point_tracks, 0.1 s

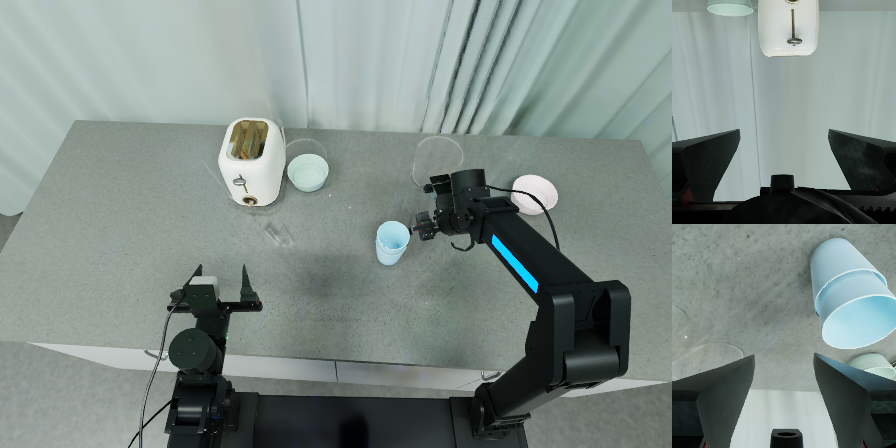R 223 3 856, -18 7 98, -97 18 -19, 45. L -224 92 727, -1 -82 57, -100 1 -1, 83. Camera 923, -2 -49 -87
0: (458.0, 221.2, 0.738)
1: (444.8, 222.6, 0.862)
2: (419.1, 227.7, 0.850)
10: (211.5, 330.8, 0.659)
11: (196.1, 271.0, 0.727)
12: (248.6, 270.5, 0.728)

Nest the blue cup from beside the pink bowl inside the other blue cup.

0: (462.6, 222.8, 0.734)
1: (449.0, 224.4, 0.858)
2: (422.8, 229.1, 0.846)
10: (211.5, 330.8, 0.659)
11: (196.2, 271.0, 0.727)
12: (248.7, 270.5, 0.728)
